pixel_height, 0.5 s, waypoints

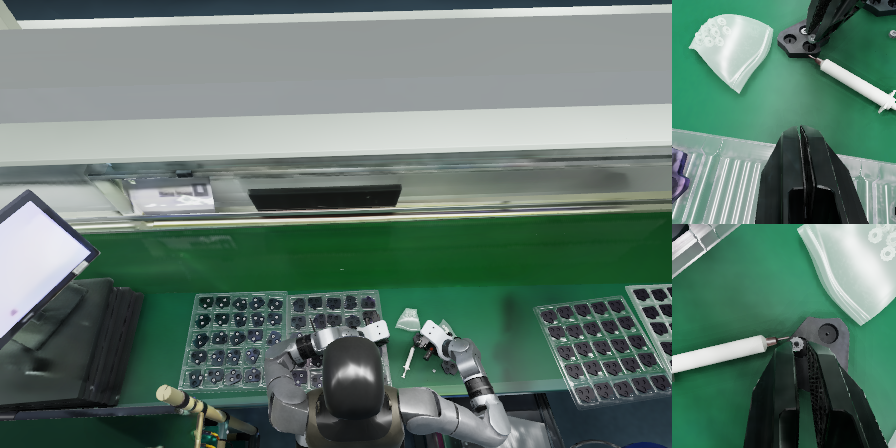R 249 1152 348, -52 77 38, 61 2 79, 6. L 145 1128 347, 76 63 16, 21 -1 -98, 0. Camera 1177, 0 83 56, 100 1 0

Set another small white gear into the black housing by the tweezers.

R420343018501500499497 L387341049500500500500
